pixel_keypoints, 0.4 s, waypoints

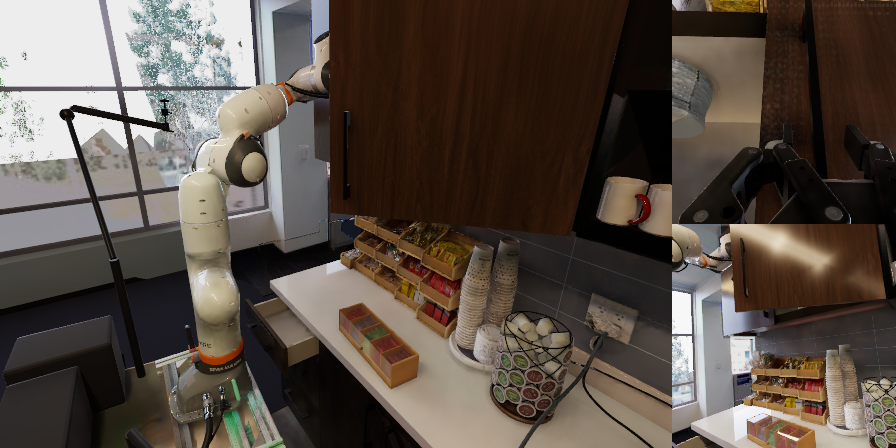R 165 -361 1246, 59 52 62, -56 -29 78, 49. Camera 929, 0 -93 -36

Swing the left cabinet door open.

R529306501550346513545345488
